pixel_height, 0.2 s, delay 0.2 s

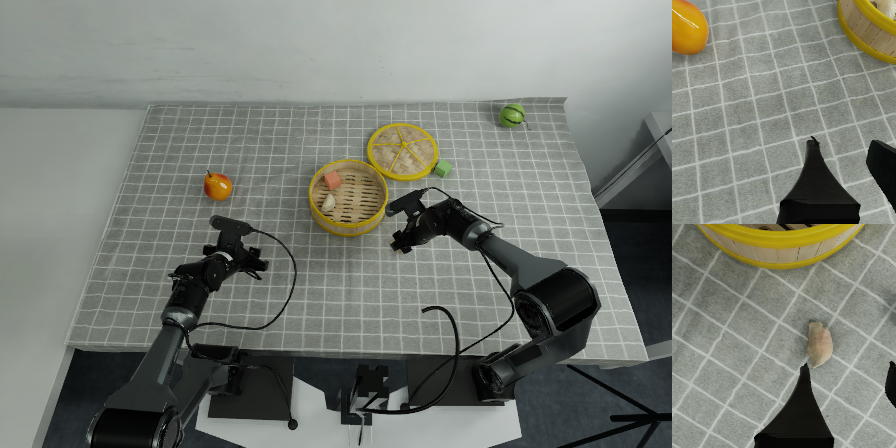R 170 859 416, -15 96 24, 85 0 53, 55. L -216 809 364, 17 79 58, 96 0 -29, 38. Camera 942, -1 88 47, 100 1 0

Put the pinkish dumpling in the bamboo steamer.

R405239076497496498499 L249250133500500500501
